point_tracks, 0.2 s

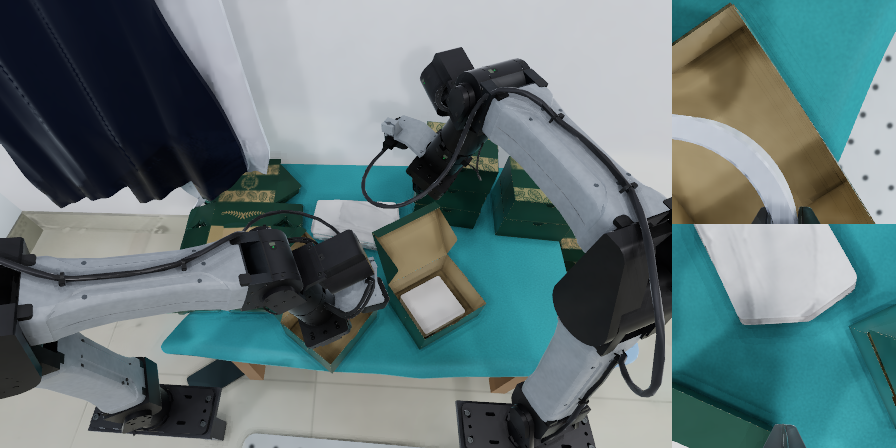R 143 -64 673, -21 39 90, 60 -68 43, 0. L -2 158 636, 30 46 84, 32 78 -54, 10. Camera 738, -4 -55 -84
0: (452.2, 147.8, 0.565)
1: (416.1, 190.7, 0.669)
2: (422.0, 183.3, 0.677)
10: (308.8, 299.4, 0.535)
11: (338.0, 329.9, 0.628)
12: (332.2, 312.9, 0.644)

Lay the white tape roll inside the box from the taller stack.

0: (452.0, 147.9, 0.565)
1: (416.0, 190.7, 0.669)
2: (421.9, 183.3, 0.677)
10: (305.3, 303.4, 0.538)
11: (333.2, 332.0, 0.632)
12: (328.5, 317.7, 0.645)
